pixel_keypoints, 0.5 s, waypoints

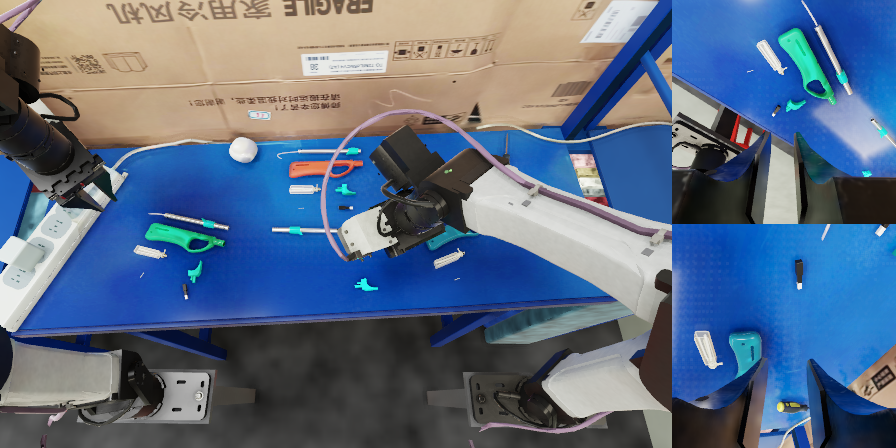R 132 -6 678, -15 21 97, -43 -89 13, 32. L -352 -39 584, -10 27 96, 72 -65 26, 19. Camera 702, -1 -41 -91

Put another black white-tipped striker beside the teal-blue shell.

R555448546547502533534470538 L220411500277450499256473501
